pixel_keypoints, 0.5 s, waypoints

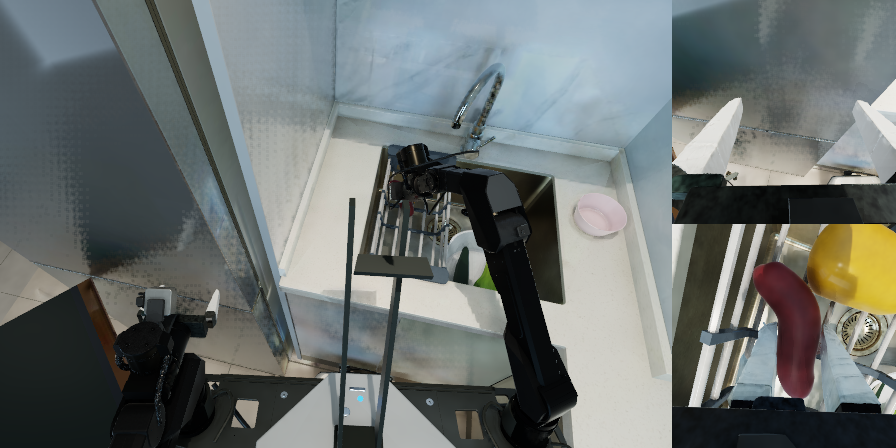R 195 -75 1104, -5 5 100, 100 -5 5, 37. L -285 138 754, 0 -61 79, 100 5 4, 101. Camera 866, 1 -52 -85

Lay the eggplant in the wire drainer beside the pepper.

R579453501557462501581460501
